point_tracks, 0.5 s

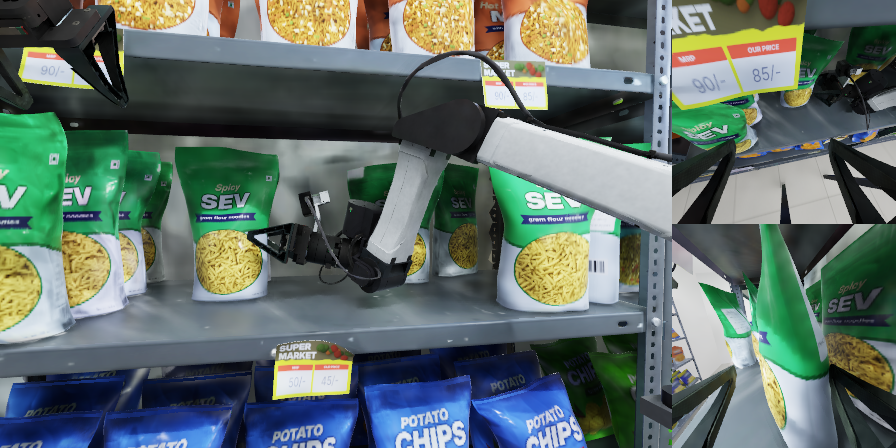R -135 24 572, -98 -20 0, -1 6 100, 98. L -265 -129 306, 2 52 86, 100 0 -2, 97. Camera 156, 0 -100 -3
0: (326.7, 250.0, 0.573)
1: (254.7, 236.0, 0.514)
2: (269.1, 237.5, 0.631)
10: (-73.6, -69.7, 0.203)
11: (125.0, 91.4, 0.305)
12: (7.8, 92.8, 0.307)

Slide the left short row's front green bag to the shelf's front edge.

0: (318.0, 239.1, 0.586)
1: (245.9, 230.1, 0.527)
2: (262.2, 228.2, 0.645)
10: (-73.6, -69.8, 0.203)
11: (125.5, 91.3, 0.305)
12: (7.3, 92.7, 0.307)
